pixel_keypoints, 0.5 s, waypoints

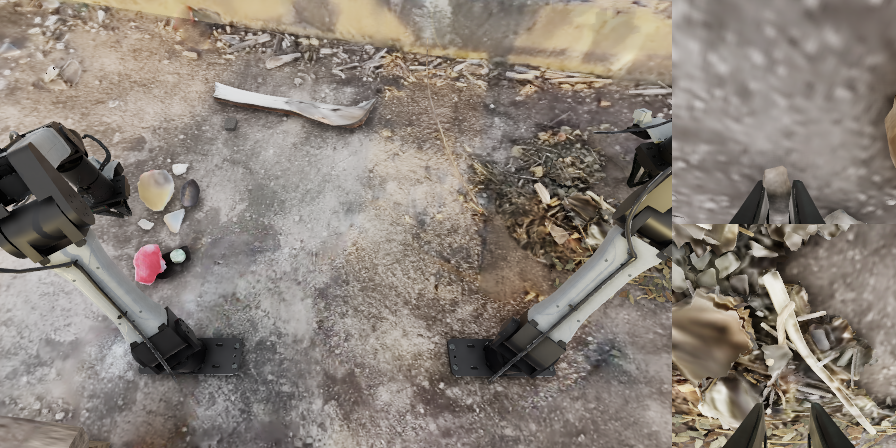R 628 -90 695, 5 45 89, 99 -15 2, 22. L -520 -29 824, 3 49 87, 94 -30 14, 13. Camera 733, -2 -46 -89

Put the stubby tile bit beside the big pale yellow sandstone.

R850378501792437501808434501 L258442508296481509285485510
